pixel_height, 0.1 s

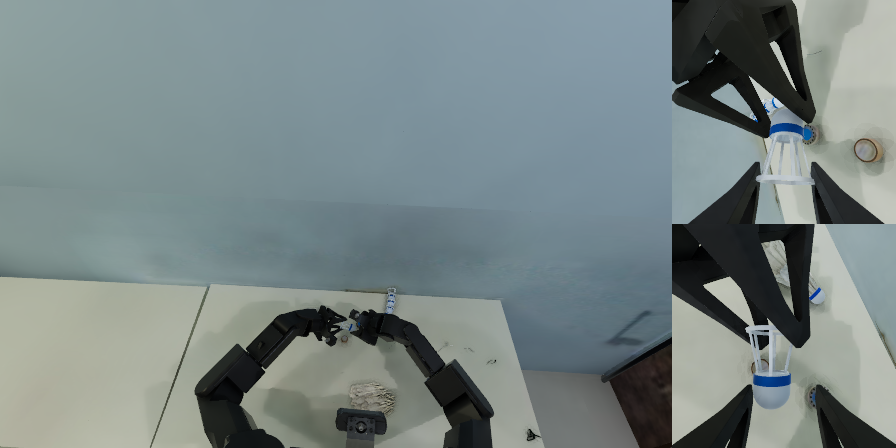R 83 1144 564, -60 71 36, 34 -18 92, 45. L 35 1135 573, 84 48 23, -32 80 -50, 35. Camera 1257, 1 73 68, 100 -1 0

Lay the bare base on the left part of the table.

R365328108497519502501 L326318123494488503490
